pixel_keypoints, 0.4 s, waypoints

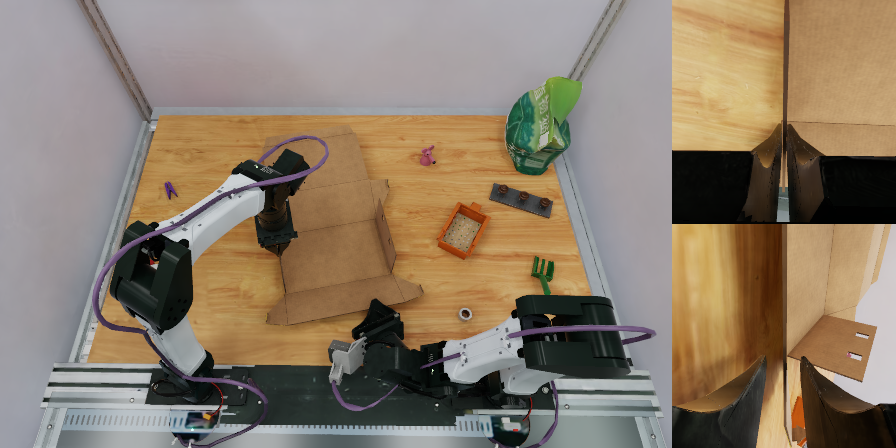R 83 181 945, -47 -43 77, -10 -84 -53, 29. L -125 55 968, -6 36 93, 98 -16 12, 2. Camera 956, -1 -50 -87

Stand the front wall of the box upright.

R573656491537633494535600499 L439509500447536500440539500
